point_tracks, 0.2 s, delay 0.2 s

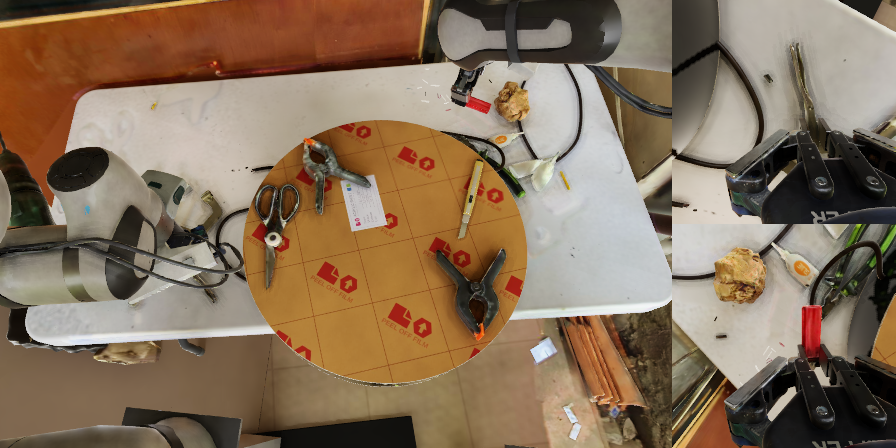R 247 -248 827, 7 39 92, -48 82 -31, 21. L -279 74 800, 4 41 91, -89 44 -15, 18. Camera 763, -5 -41 -91
0: (478.6, 48.1, 0.717)
1: (467.9, 88.1, 0.834)
2: (459.7, 103.6, 0.821)
10: (160.1, 239.8, 0.691)
11: (177.5, 268.2, 0.798)
12: (196.4, 259.1, 0.803)

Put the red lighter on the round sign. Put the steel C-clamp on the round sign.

0: (481.8, 44.9, 0.684)
1: (467.2, 92.7, 0.797)
2: (463.0, 100.3, 0.790)
10: (167.6, 225.9, 0.698)
11: (188.0, 253.9, 0.806)
12: (198.3, 249.9, 0.809)
